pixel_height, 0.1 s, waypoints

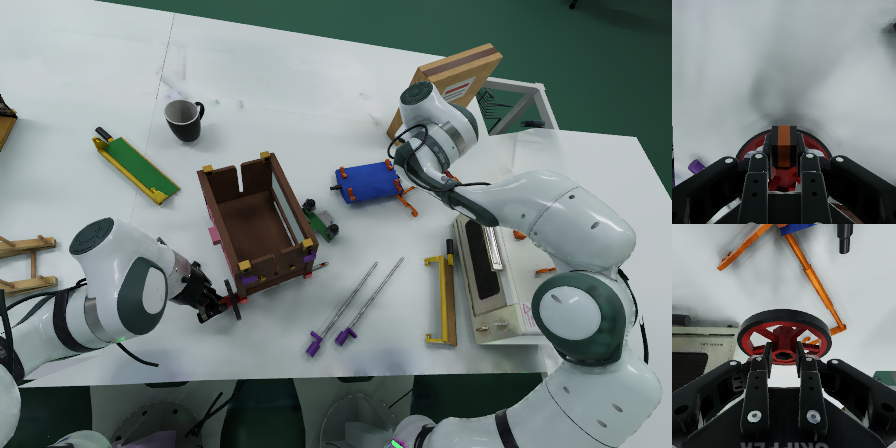R 449 757 546, 56 83 0, -3 1 100, 27. L -114 814 170, 43 90 -8, -41 28 87, 23. Camera 868, 17 89 43, 98 -19 0

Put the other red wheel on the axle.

R441174143492500512473 L216308043499501501478
